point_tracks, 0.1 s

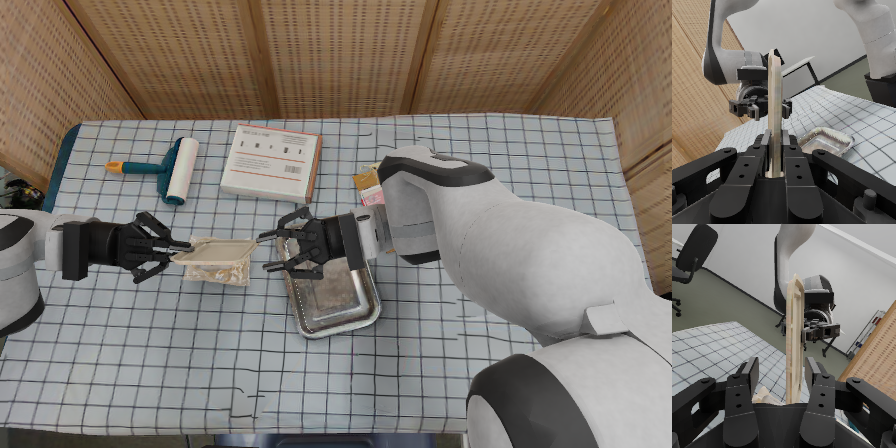R -119 50 711, -98 21 -3, -20 -97 -15, 42. L -271 49 702, 99 11 4, -12 98 14, 9. Camera 870, 1 -37 -93
0: (335.2, 237.7, 0.715)
1: (273.3, 268.5, 0.716)
2: (265.4, 235.1, 0.707)
10: (112.5, 244.3, 0.697)
11: (181.2, 259.9, 0.704)
12: (182.2, 244.1, 0.700)

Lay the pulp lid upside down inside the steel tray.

0: (324.5, 237.5, 0.713)
1: (262.4, 266.7, 0.718)
2: (254.9, 233.4, 0.710)
10: (113.9, 244.4, 0.698)
11: (182.4, 260.1, 0.705)
12: (183.6, 244.1, 0.701)
